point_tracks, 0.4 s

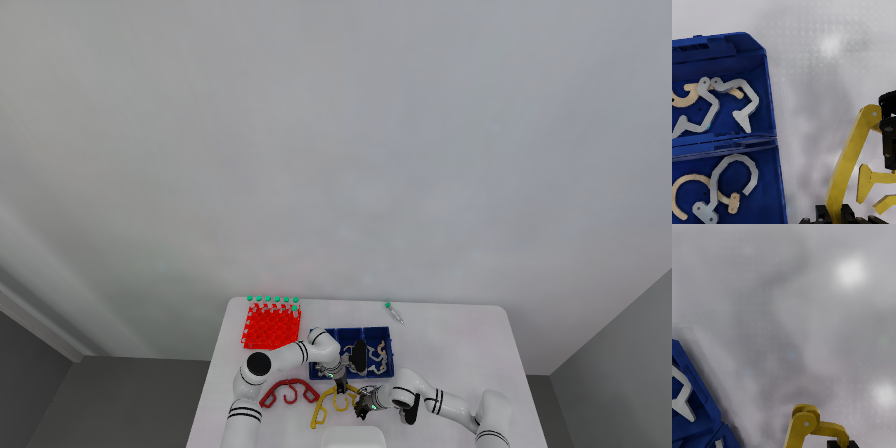R 71 591 1146, -32 54 78, -34 70 -63, 7. L 30 545 1191, 20 68 70, -7 73 -68, 12. Camera 1317, -2 -68 -73
0: (372.7, 400.8, 1.053)
1: (359.0, 402.2, 1.155)
2: (356.5, 410.7, 1.138)
10: (337.8, 372.0, 1.106)
11: (344.5, 390.8, 1.180)
12: (345.0, 380.8, 1.202)

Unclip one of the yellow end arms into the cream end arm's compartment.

0: (375.1, 405.6, 1.045)
1: (360.6, 408.7, 1.143)
2: (359.1, 415.2, 1.130)
10: (337.5, 371.5, 1.107)
11: (344.3, 388.3, 1.186)
12: (344.6, 382.1, 1.199)
